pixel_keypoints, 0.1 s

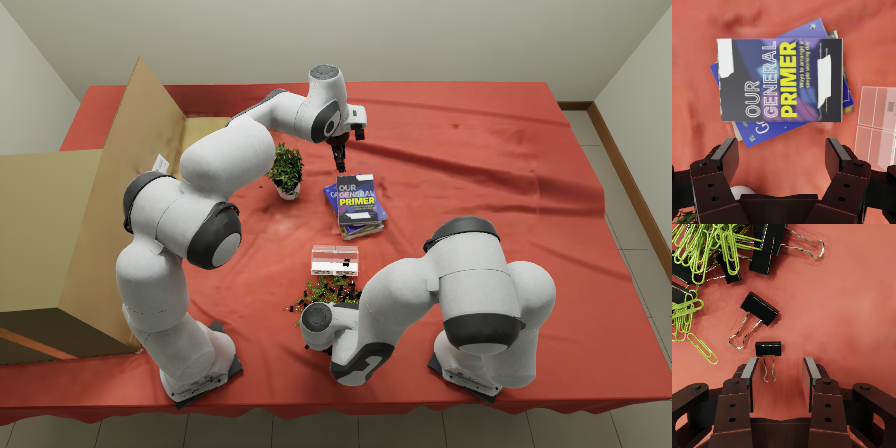R -47 374 1108, -1 49 87, 75 58 -31, 30. L 17 -198 1115, 13 47 87, 5 88 -48, 60. Camera 1181, 1 -48 -88

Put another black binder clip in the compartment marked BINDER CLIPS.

R481667507476671507488688507 L500365500506419502505392498
